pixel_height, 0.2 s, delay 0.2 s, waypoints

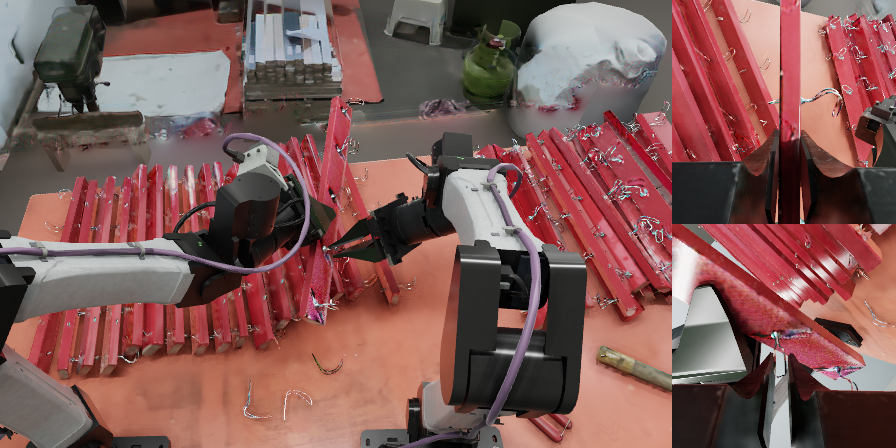R 8 586 431, -74 64 20, 36 63 -69, 10. L -20 592 501, 46 30 83, 76 -61 -21, 15. Camera 764, 0 78 63, 100 0 0

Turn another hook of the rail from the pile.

R341244181433557519499 L324212174499500498485
